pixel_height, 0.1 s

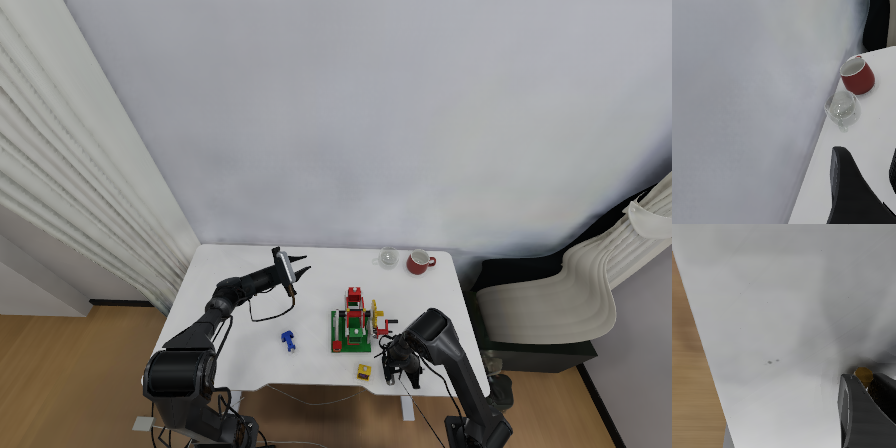R 311 1087 274, 50 86 3, -6 0 100, 8. L -78 721 470, 77 27 58, 38 54 -75, 24. Camera 1103, 2 75 66, 100 -2 0

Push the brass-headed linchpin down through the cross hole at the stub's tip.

R417370015499501502492 L305263382500500500501
